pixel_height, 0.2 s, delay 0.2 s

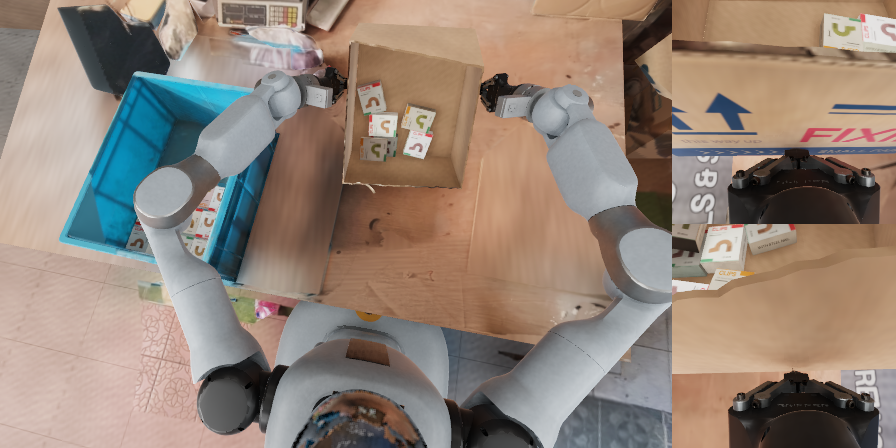R 318 826 621, -34 63 70, 2 -74 67, 0. L -12 837 662, 56 61 56, -13 74 -66, 0. Camera 1059, -7 96 27, 100 7 0

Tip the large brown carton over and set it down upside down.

R464110254501491506500 L357104252500508491501
